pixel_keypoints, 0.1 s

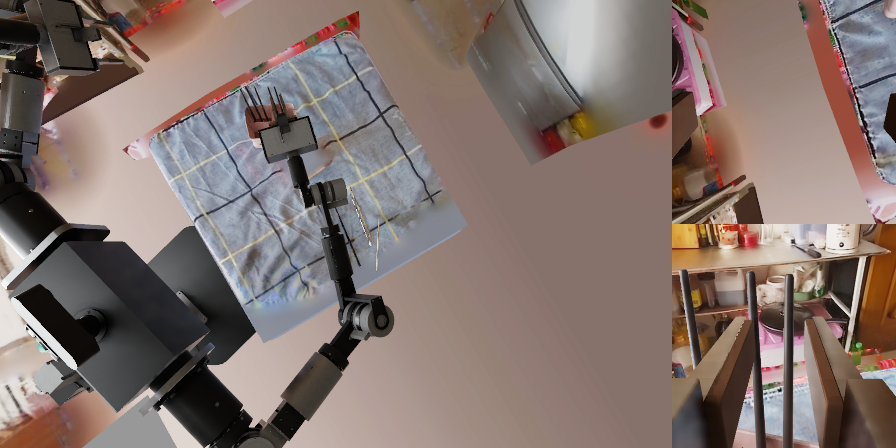R -163 -340 1182, -29 -93 23, 96 -29 3, 19. L -516 -416 990, 39 -27 88, 21 96 20, 74. Camera 1387, 0 -4 -100

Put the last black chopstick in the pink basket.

R456386487437334496453326496
